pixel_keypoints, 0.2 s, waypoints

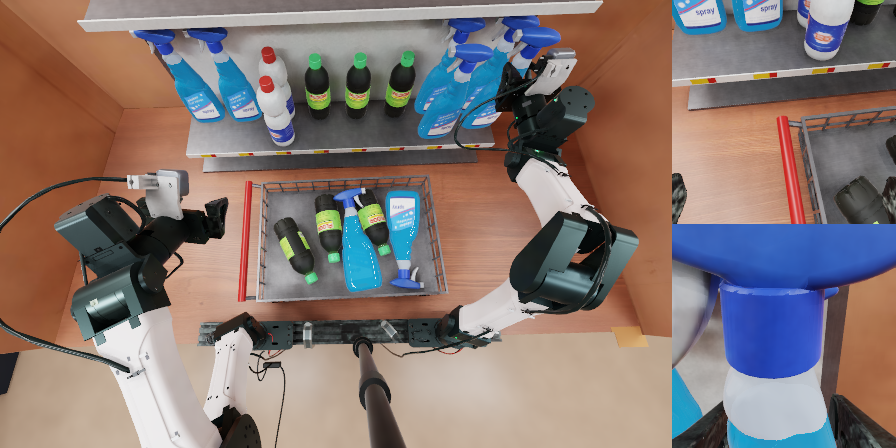R 405 -346 594, -3 -96 28, 100 -3 1, 46. L -266 -46 523, 11 -59 80, 99 10 -7, 92. Camera 792, -1 -30 -95

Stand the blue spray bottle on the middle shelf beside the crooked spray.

R686347537669283542678283541 L326523500395469500337461501
